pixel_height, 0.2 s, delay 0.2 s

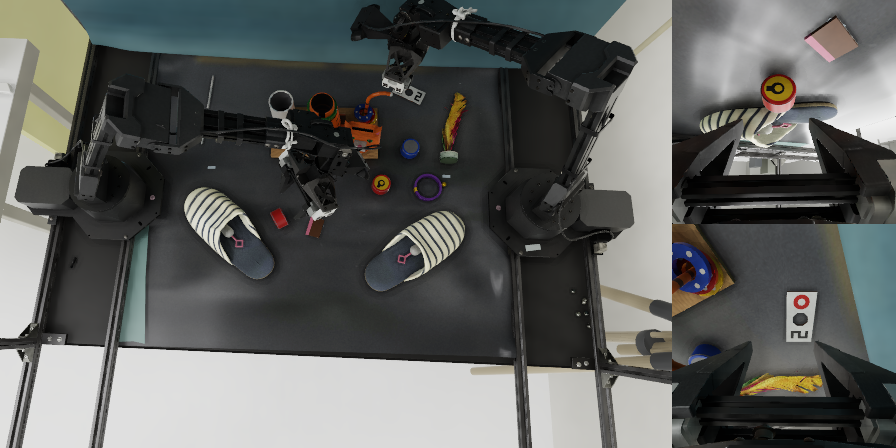R 165 860 547, 8 100 -4, 45 0 89, 57. L -85 864 255, -50 82 -29, 49 -1 -87, 60. Camera 943, 1 97 23, 100 -1 0

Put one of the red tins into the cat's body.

R407081064499501498501 L291202079500500500501
